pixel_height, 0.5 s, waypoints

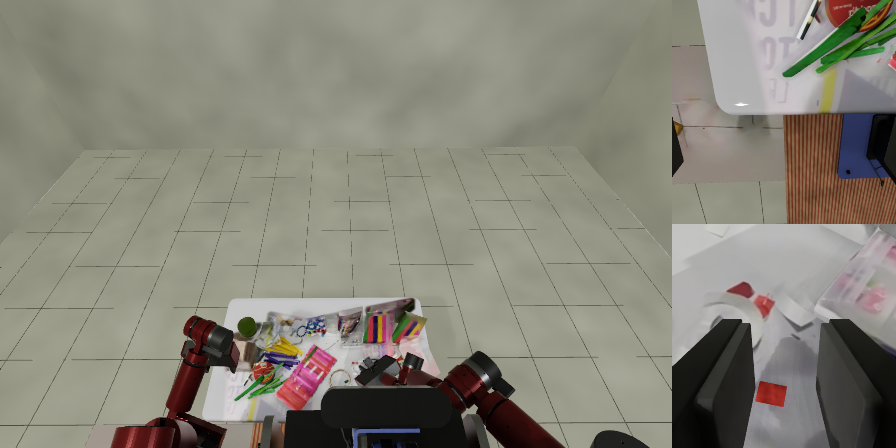R 102 1329 536, -36 74 56, 82 -4 57, 23. L -384 1126 453, 1 100 1, 100 -1 -3, 78. Camera 1360, -1 71 70, 100 1 0

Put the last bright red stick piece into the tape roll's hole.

R364369025496506502499
